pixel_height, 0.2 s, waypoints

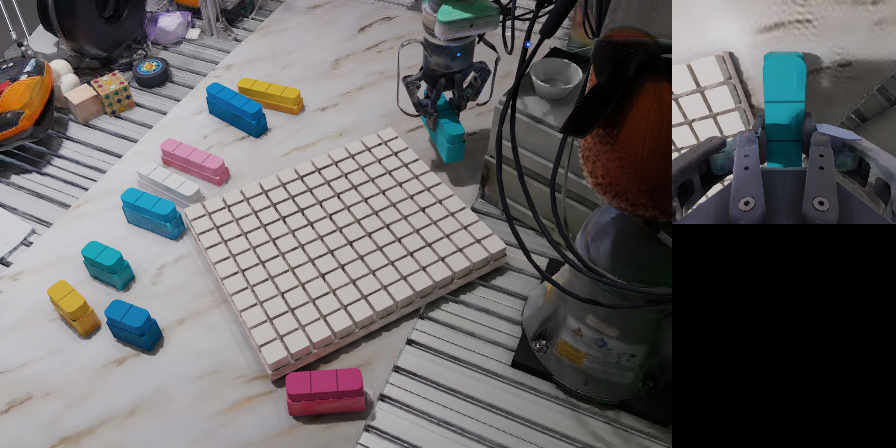R 142 669 816, 1 100 -1, 97 -1 23, 31. Camera 758, -3 75 66, 100 5 0

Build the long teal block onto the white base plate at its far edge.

R443109106501500501469
